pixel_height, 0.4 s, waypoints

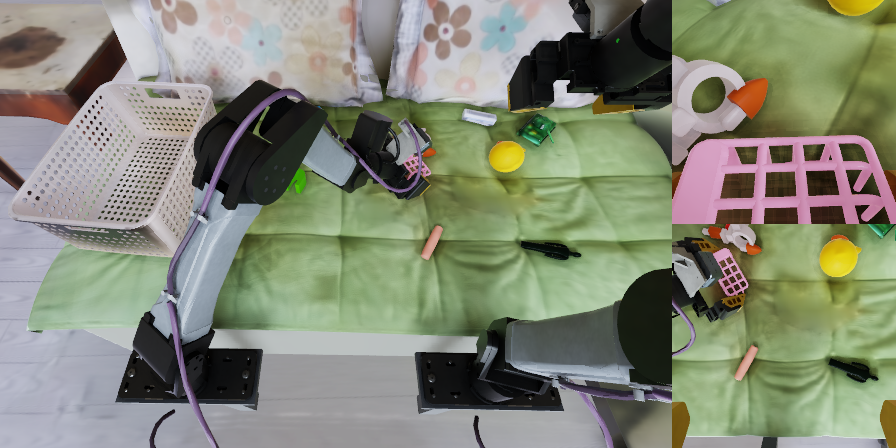R 284 259 356, 1 89 45, 100 0 -2, 93. L 172 551 528, 76 48 45, 45 11 -89, 93. Camera 570, 0 83 55, 100 0 0

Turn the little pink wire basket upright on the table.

L410165018500498500500
